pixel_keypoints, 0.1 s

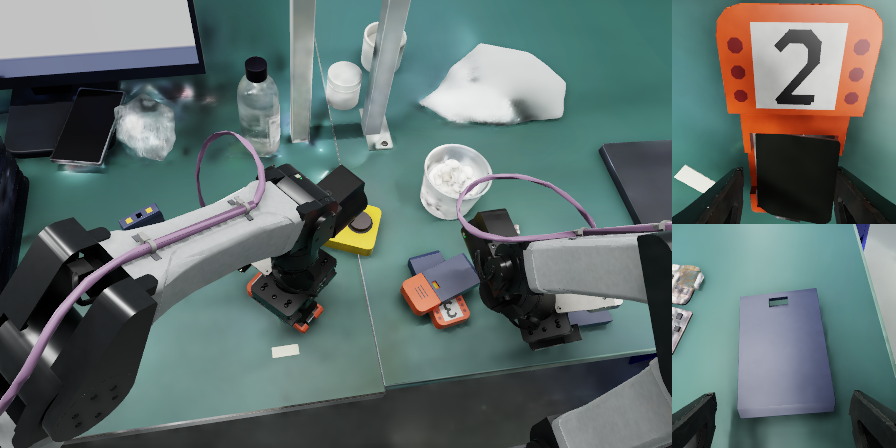R 331 123 747, 69 24 69, 11 90 -42, 68. L -58 114 721, -6 56 83, 59 -65 48, 45. Camera 707, 8 -51 -86

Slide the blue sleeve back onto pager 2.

R688608500714581501733671499 L452551488464596487437642486
